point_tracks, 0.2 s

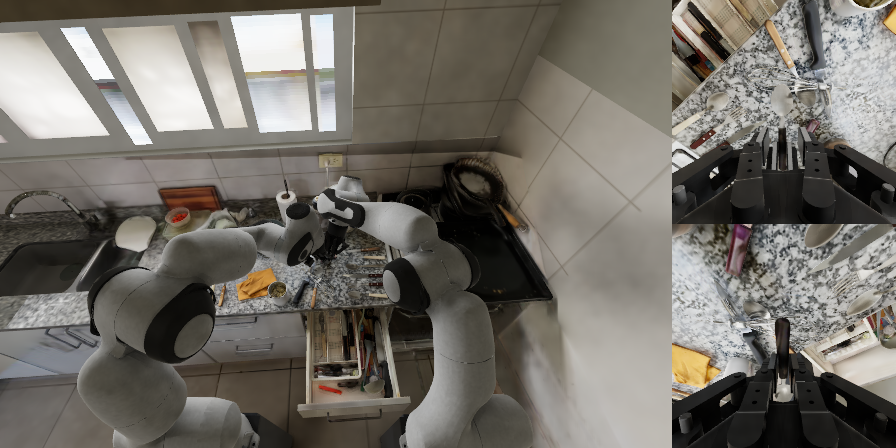R -25 126 1107, -25 88 40, 81 42 -41, 11. L -58 133 1054, 15 52 84, -82 -41 40, 30. Camera 1268, -3 -67 -75
0: (337.2, 229.2, 1.059)
1: (326.6, 253.7, 1.113)
2: (332.8, 257.3, 1.101)
10: (314.1, 244.3, 0.953)
11: (315.7, 255.9, 1.064)
12: (326.1, 262.0, 1.044)

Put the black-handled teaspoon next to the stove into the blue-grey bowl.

0: (337.5, 228.9, 1.059)
1: (327.8, 253.9, 1.112)
2: (331.9, 256.3, 1.104)
10: (314.0, 244.3, 0.954)
11: (315.6, 255.8, 1.065)
12: (325.9, 261.9, 1.045)
